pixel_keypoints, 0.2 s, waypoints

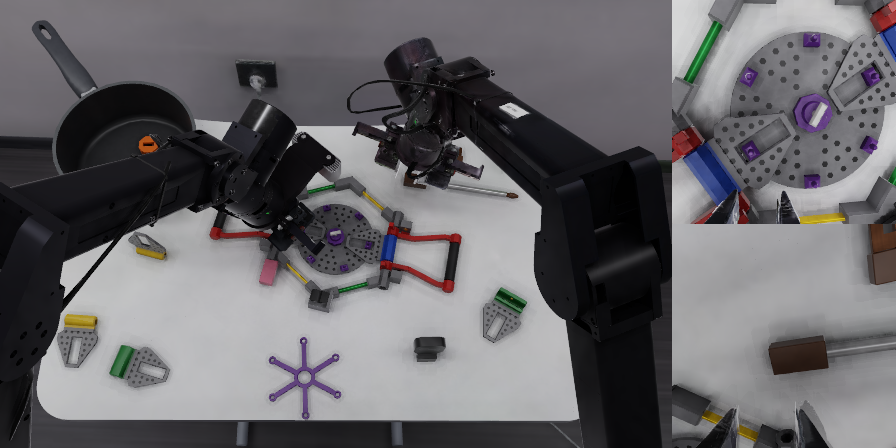R 100 -71 903, -8 28 96, 93 36 -2, 28. L -57 0 862, 33 25 91, 68 61 -41, 18. Camera 841, 2 -42 -91

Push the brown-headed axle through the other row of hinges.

R596368500565410502597439496 L417432512472488505457454508
